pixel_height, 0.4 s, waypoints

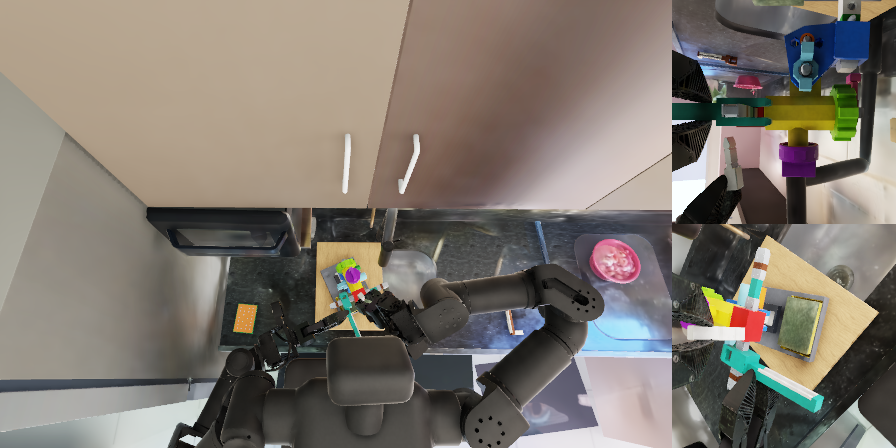R 89 1048 203, -30 88 37, -78 0 -63, 13. L 44 1133 171, 90 1 43, -1 -100 4, 16. Camera 1347, 1 92 39, 100 -1 0

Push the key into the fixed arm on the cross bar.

R348294298511530506487 L347314215500500500484
